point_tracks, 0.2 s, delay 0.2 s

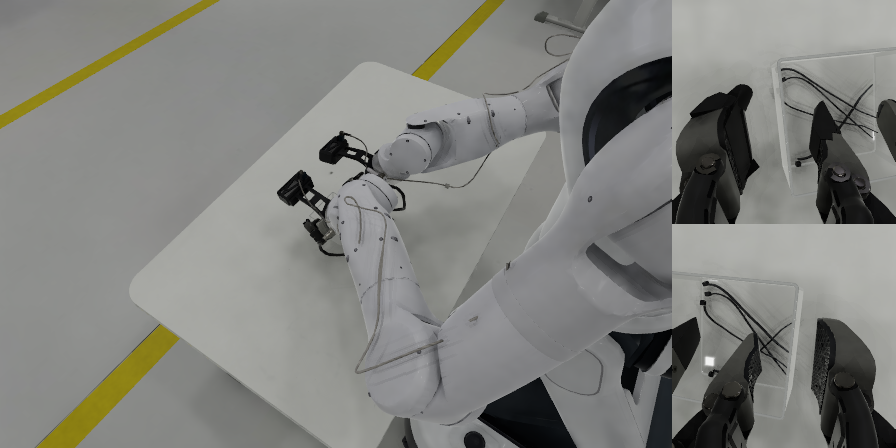R 22 -56 1003, -54 38 75, 48 -59 65, 34. L -30 0 962, -31 10 94, 66 -70 29, 33. Camera 824, 0 -59 -81
0: (378.0, 175.6, 0.913)
1: (340.2, 206.3, 0.986)
2: (351.0, 193.2, 1.021)
10: (339.7, 217.6, 0.848)
11: (330.3, 215.6, 0.969)
12: (314.1, 232.6, 0.954)

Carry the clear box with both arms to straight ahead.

0: (378.1, 179.6, 0.922)
1: (340.8, 209.8, 0.995)
2: (351.3, 197.1, 1.029)
10: (340.4, 221.7, 0.857)
11: (331.1, 219.5, 0.978)
12: (315.4, 236.1, 0.963)
